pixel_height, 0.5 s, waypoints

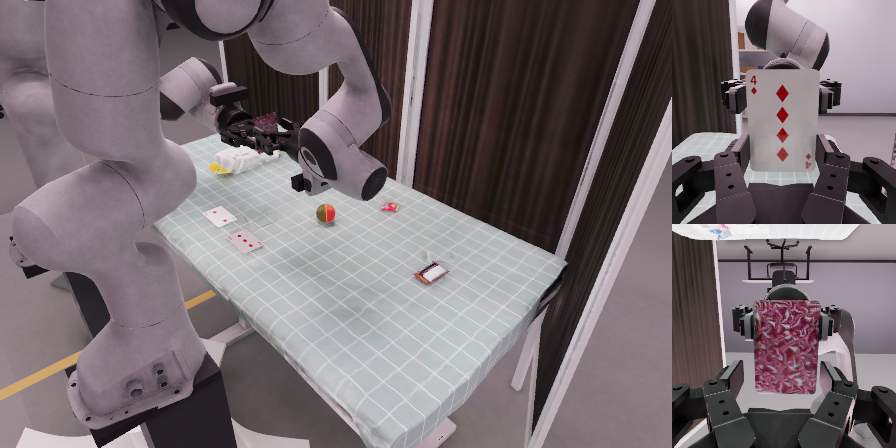R -143 418 988, -65 -1 76, -76 0 -65, 65. L -163 455 1005, 66 0 -76, -76 0 -66, 52. Camera 679, 0 56 83, 100 0 0

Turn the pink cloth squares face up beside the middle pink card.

R274130260500496494502 L263144217505500505490
